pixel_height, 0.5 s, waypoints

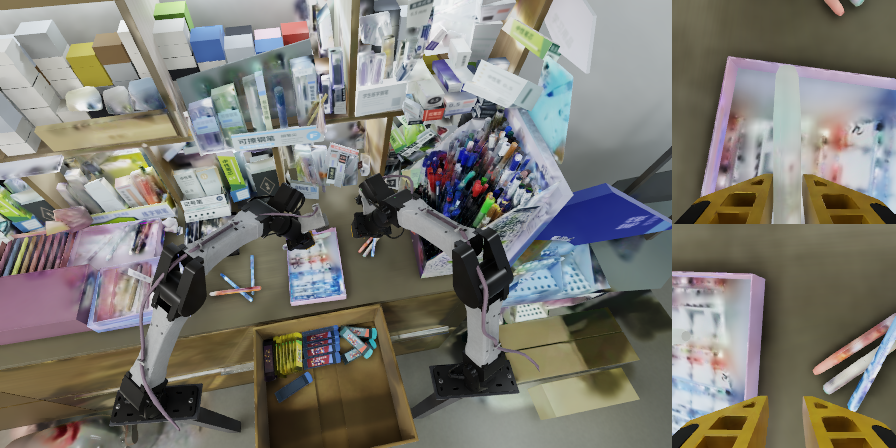R 67 885 555, -35 90 25, 93 30 22, 16. L -83 916 551, 49 85 19, 28 5 -96, 13. Camera 997, -1 83 55, 100 1 0

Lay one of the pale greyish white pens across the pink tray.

R374231095497540504501 L318242064501517498487
